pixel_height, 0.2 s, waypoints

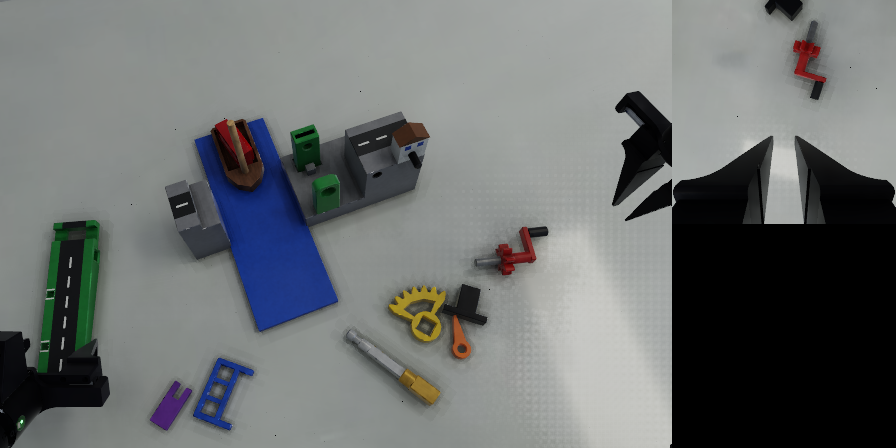R 321 513 260, -21 96 -18, -40 9 91, 19. L -306 578 119, -3 75 67, -100 -4 0, 73. Camera 636, 0 91 42, 100 0 0

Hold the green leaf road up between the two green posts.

R628206124500500500501 L052352053503496499501
